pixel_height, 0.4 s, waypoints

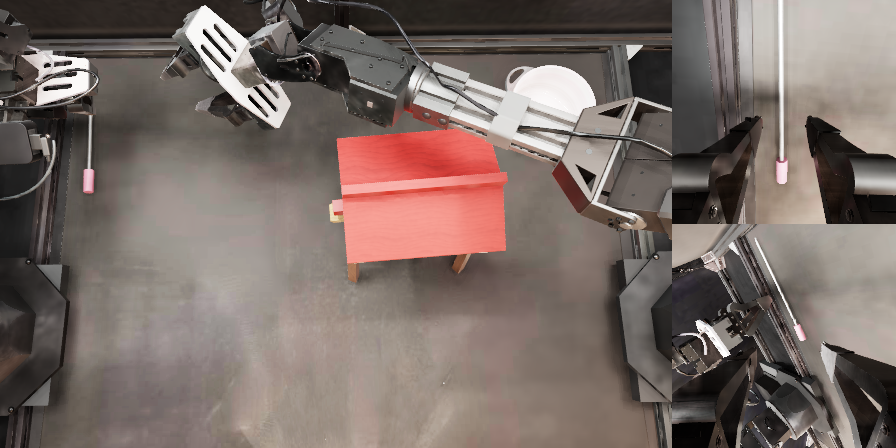R -190 563 289, -78 61 15, 53 76 -37, 49. L -378 651 299, 1 100 -2, 100 -1 9, 34. Camera 705, -1 98 20, 100 1 0

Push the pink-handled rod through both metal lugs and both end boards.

R188089140500500500501 L090126010500500500501
